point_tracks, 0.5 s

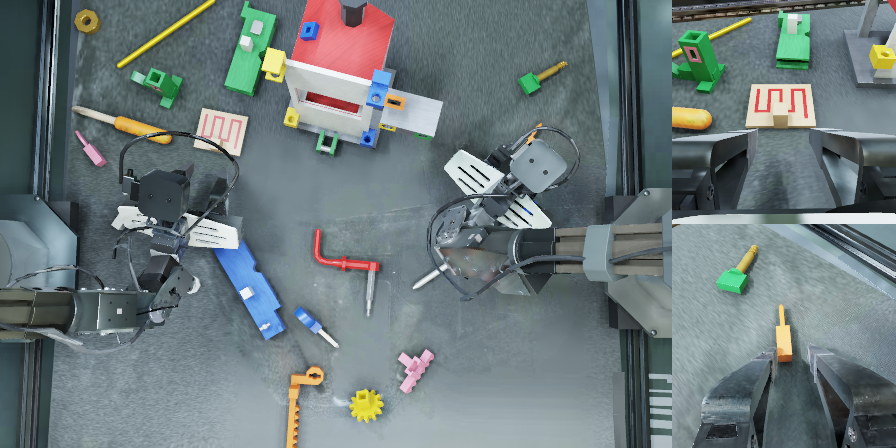R 266 -98 700, 57 -61 55, 76 65 -6, 23. L -182 -73 686, 18 -80 58, 98 20 -3, 39. Camera 719, -1 -8 -100
0: (489.8, 204.6, 0.633)
1: (511.2, 145.4, 0.701)
2: (534.6, 164.6, 0.698)
10: (174.5, 242.1, 0.616)
11: (226.5, 176.2, 0.685)
12: (185.8, 167.9, 0.687)

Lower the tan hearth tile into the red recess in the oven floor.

0: (488.1, 208.2, 0.623)
1: (509.0, 147.3, 0.691)
2: (533.6, 167.2, 0.689)
10: (175.5, 236.6, 0.620)
11: (227.2, 171.5, 0.689)
12: (186.8, 163.0, 0.690)
